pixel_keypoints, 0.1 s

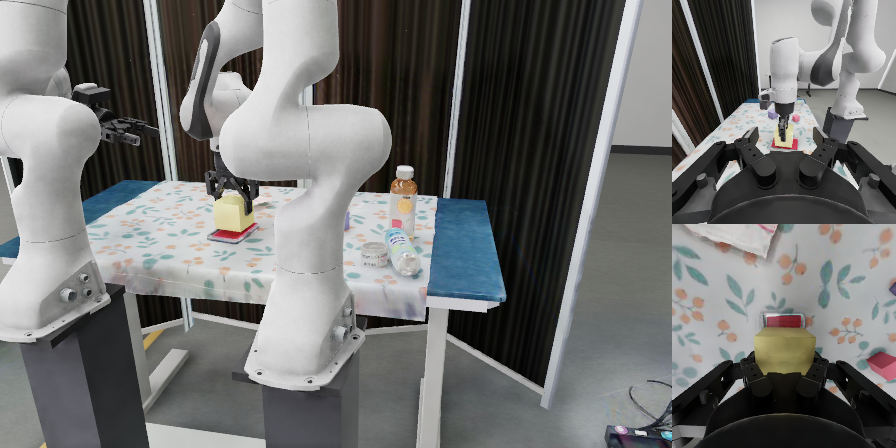R -258 -38 1324, 0 93 36, 95 11 -31, 69. L -467 -216 1297, 96 28 -9, -19 36 -91, 85. Camera 519, 0 -93 -37

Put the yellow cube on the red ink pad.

R395411500391478496407480505 L269351500301377500323364500
